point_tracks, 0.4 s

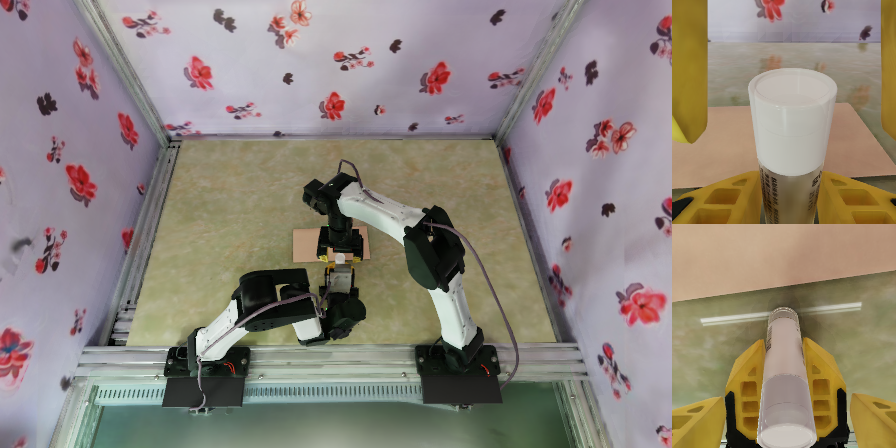R 12 88 961, 2 67 74, 100 3 -5, 63. L 11 116 1000, 4 -79 62, 100 3 -3, 25. Camera 960, 0 -51 -86
0: (340.2, 227.1, 0.873)
1: (324.7, 257.2, 0.963)
2: (356.3, 258.3, 0.959)
10: (338.4, 307.7, 0.926)
11: (348.4, 267.1, 0.999)
12: (331.9, 266.5, 1.001)

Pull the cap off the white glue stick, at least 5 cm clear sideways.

0: (340.2, 226.7, 0.872)
1: (324.1, 256.3, 0.964)
2: (356.0, 257.6, 0.961)
10: (338.5, 307.8, 0.929)
11: (344.1, 267.6, 1.004)
12: (336.8, 267.2, 1.004)
